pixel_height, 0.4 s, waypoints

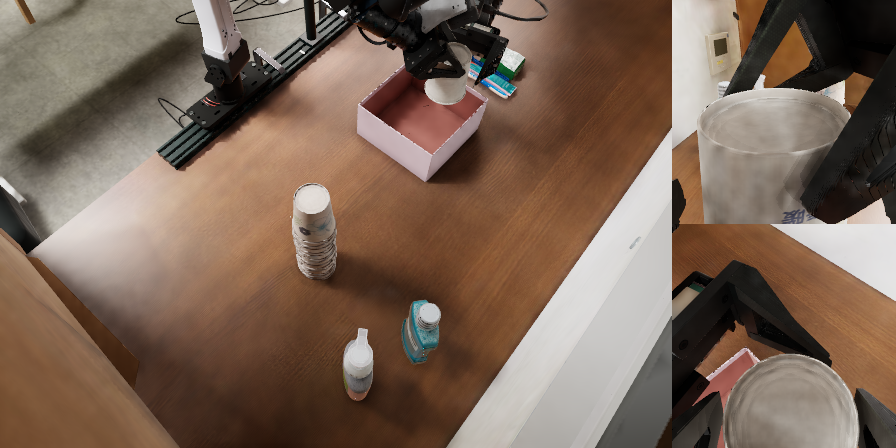R 191 589 608, 79 61 7, 7 1 -100, 60. L 194 622 617, -45 1 -89, -89 -2 45, 95. Camera 871, 0 89 46, 100 0 0

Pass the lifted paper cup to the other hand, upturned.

R454051293500504497494 L451068249500499500500
